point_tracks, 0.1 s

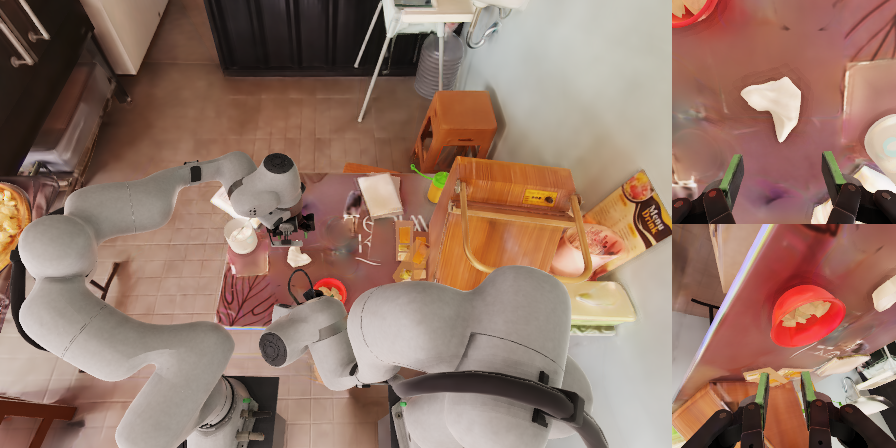R -7 222 1039, 34 -5 94, -60 -78 18, 30. L -134 35 1173, 1 52 85, -100 5 -3, 72. Camera 1124, 1 -52 -85
0: (316.8, 316.7, 0.926)
1: (339.0, 311.9, 1.035)
2: (328.1, 297.2, 1.044)
10: (288.6, 214.4, 1.070)
11: (278.0, 236.2, 1.171)
12: (307.8, 234.6, 1.174)

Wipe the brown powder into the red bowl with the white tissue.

0: (316.4, 316.3, 0.927)
1: (338.6, 311.7, 1.036)
2: (327.8, 296.8, 1.044)
10: (288.6, 214.4, 1.070)
11: (278.0, 236.2, 1.172)
12: (307.7, 234.6, 1.174)
